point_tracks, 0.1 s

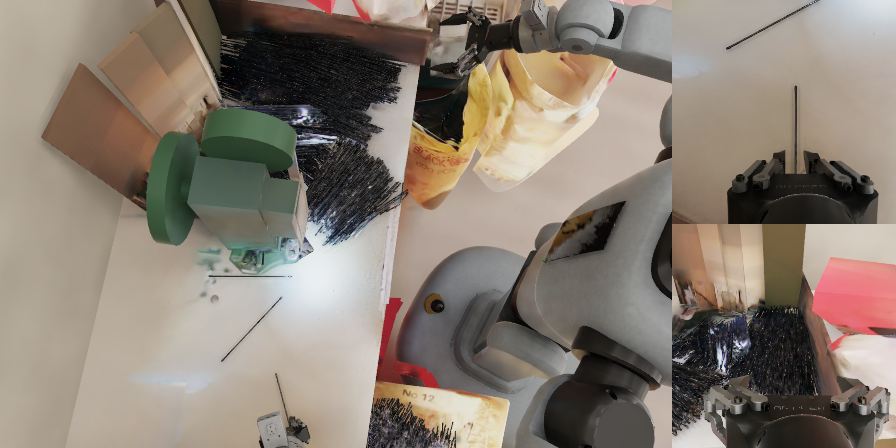R 200 -365 1182, -80 -6 60, 24 -94 23, 102. L -104 399 1171, -8 0 100, 96 -29 8, 22. Camera 1270, 0 -25 -97
0: (489.4, 38.4, 1.110)
1: (427.3, 72.3, 1.168)
2: (439.3, 20.7, 1.196)
10: (284.6, 442.7, 1.051)
11: (295.1, 417.0, 1.172)
12: (275.1, 423.5, 1.169)

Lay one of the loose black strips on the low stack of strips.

10: (285.0, 442.9, 1.054)
11: (295.5, 417.4, 1.175)
12: (275.7, 423.6, 1.172)
